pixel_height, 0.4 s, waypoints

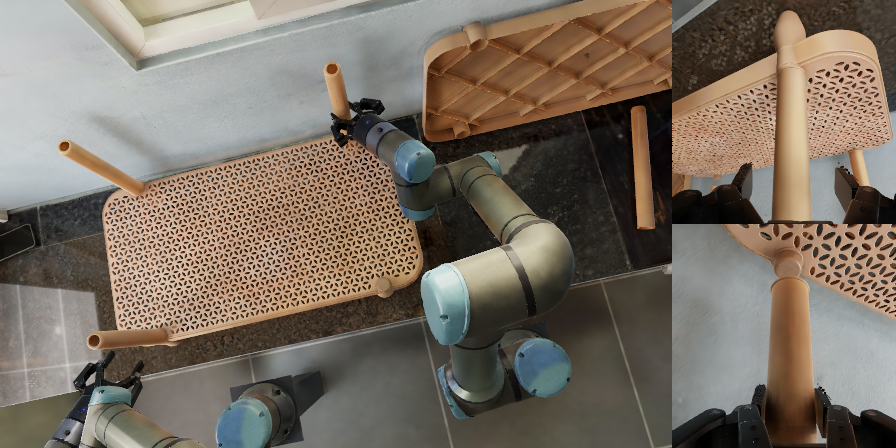R -122 1242 507, -55 57 61, -75 0 -67, 42. L -627 1257 -73, 24 57 79, -95 -3 31, 69. Camera 1546, -11 98 18, 99 11 0

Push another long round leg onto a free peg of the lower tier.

R343115284502500499460 L126359289500500500501
